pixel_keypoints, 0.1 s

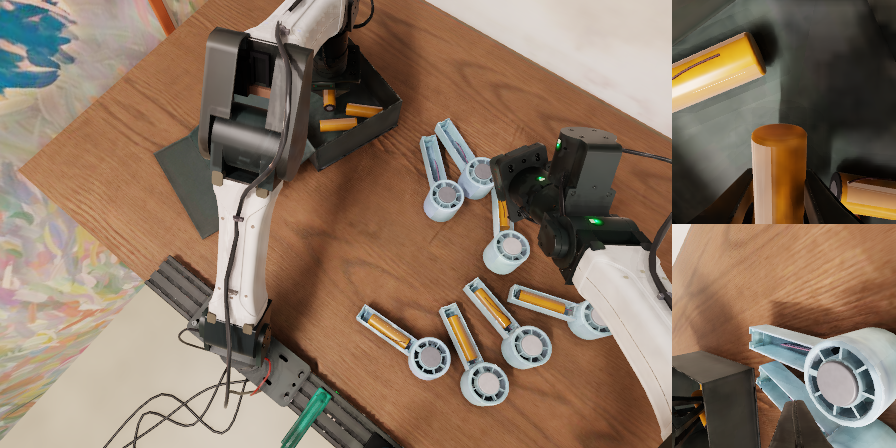R 253 -94 664, -14 -48 87, 37 79 50, 0. L -12 -249 784, -2 18 98, 100 -1 2, 21. Camera 704, -1 -33 -94

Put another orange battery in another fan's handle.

R703459500 L495221465503276471487276472
